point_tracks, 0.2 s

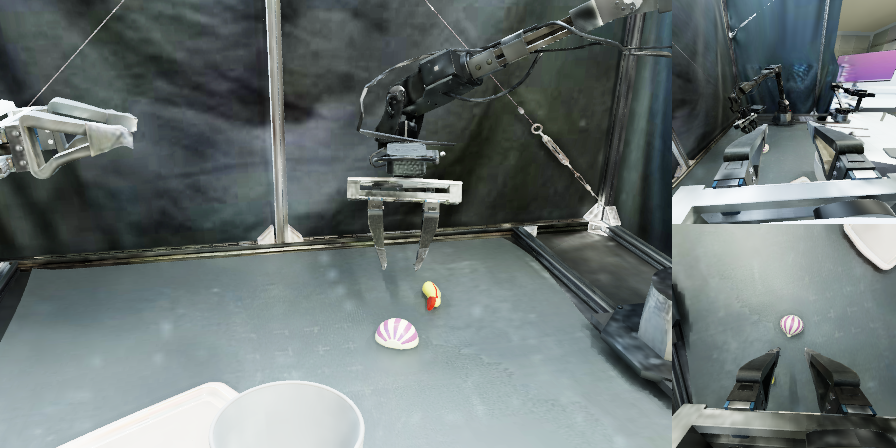R 85 50 859, -3 100 -9, -100 -2 7, 35. L -193 -84 584, 98 -17 11, 16 31 -94, 62. Camera 454, 0 -93 -37
0: (402.1, 172.4, 0.870)
1: (420.9, 262.2, 0.857)
2: (379.4, 261.0, 0.861)
10: (-16.0, 151.1, 0.571)
11: (115.0, 139.4, 0.546)
12: (128.6, 123.1, 0.623)

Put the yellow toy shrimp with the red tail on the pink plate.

0: (416.0, 153.2, 0.904)
1: (438.7, 239.5, 0.896)
2: (391.0, 238.4, 0.896)
10: (-15.9, 151.1, 0.571)
11: (115.2, 139.4, 0.546)
12: (128.7, 123.0, 0.623)
